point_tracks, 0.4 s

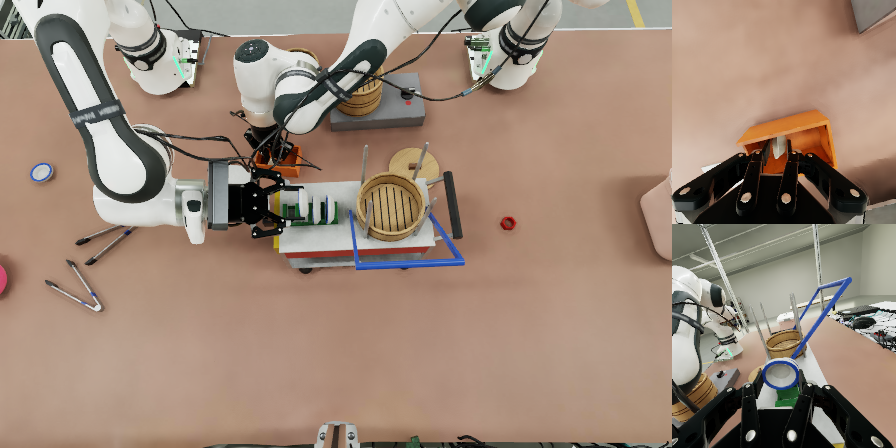R -72 -40 742, 97 -1 26, 4 99 -15, 60. L -179 -181 1040, -3 46 89, 92 36 -16, 32. Camera 933, -2 -35 -94
0: (238.2, 203.3, 0.712)
1: (299.4, 184.6, 0.748)
2: (300.6, 223.4, 0.737)
10: (266.7, 130.6, 0.934)
11: (280.7, 162.9, 1.036)
12: (264.3, 156.8, 1.044)

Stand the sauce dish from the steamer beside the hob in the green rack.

0: (241.2, 207.9, 0.733)
1: (300.9, 198.1, 0.764)
2: (301.6, 217.2, 0.758)
10: (267.5, 109.2, 0.874)
11: (282.2, 146.2, 0.976)
12: (264.6, 140.2, 0.983)
